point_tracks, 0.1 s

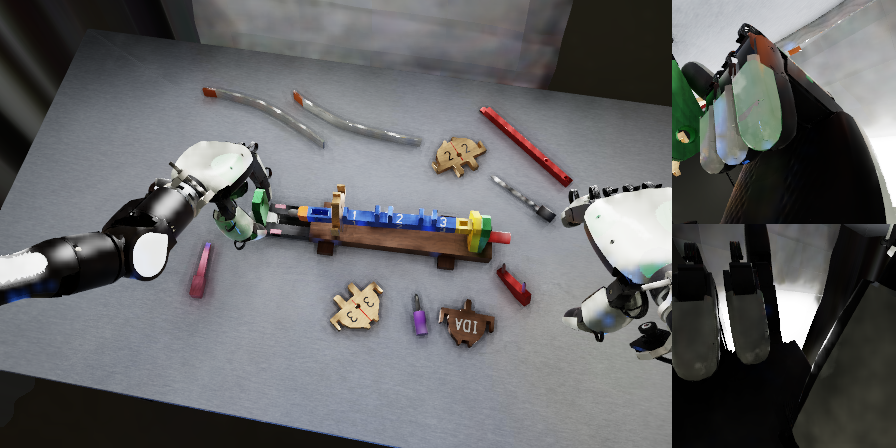R 268 46 594, -49 17 86, -9 97 -24, 90, tips 35 133 69, 38 18 82, 24 77 -1, 40 74 -13, 55 71 -26. L -111 -18 792, 66 38 65, 13 -91 40, 38, tips 19 -104 84, 22 -43 89, 15 -74 13, 32 -73 3, 49 -72 -7. Camera 750, 0 -40 -92
0: (689.6, 251.7, 0.491)
1: (575.3, 217.4, 0.607)
2: (576.8, 314.2, 0.581)
3: (0.035, 0.133, 0.069)
4: (0.038, 0.018, 0.082)
5: (0.024, 0.077, -0.001)
6: (0.040, 0.074, -0.013)
7: (0.055, 0.071, -0.026)
10: (194.3, 176.0, 0.714)
11: (264.9, 194.3, 0.804)
12: (257.4, 229.5, 0.780)
13: (0.019, -0.104, 0.084)
14: (0.022, -0.043, 0.089)
15: (0.015, -0.074, 0.013)
16: (0.032, -0.073, 0.003)
17: (0.049, -0.072, -0.007)

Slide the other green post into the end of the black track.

0: (681.2, 248.2, 0.494)
1: (569.2, 215.1, 0.610)
2: (570.2, 310.1, 0.584)
10: (189.8, 173.0, 0.709)
11: (261.7, 190.1, 0.799)
12: (253.3, 229.0, 0.774)
14: (0.022, -0.044, 0.089)
